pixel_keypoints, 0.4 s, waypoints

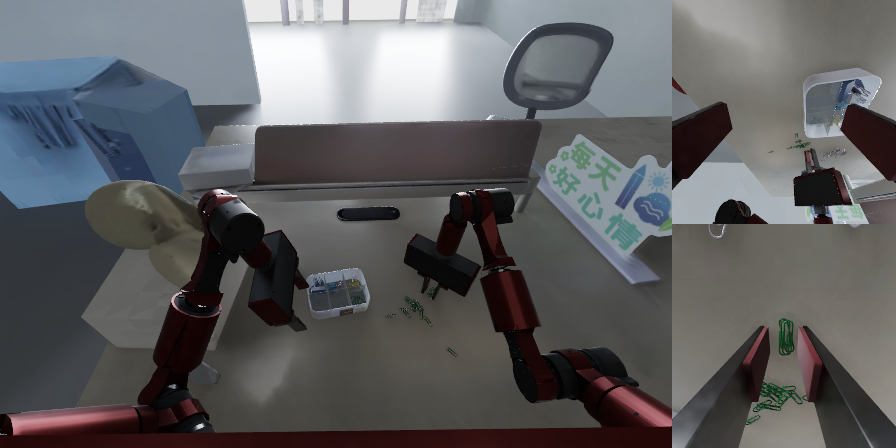R 243 172 824, 0 71 70, 78 44 -45, 23. L -74 168 668, 35 66 66, -2 -70 71, 92. Base. Head 0 45. Camera 717, -1 -71 -70

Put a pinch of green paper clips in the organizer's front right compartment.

R604556500588594498600605502 L437572500466589497463655504 B500500500 E500499
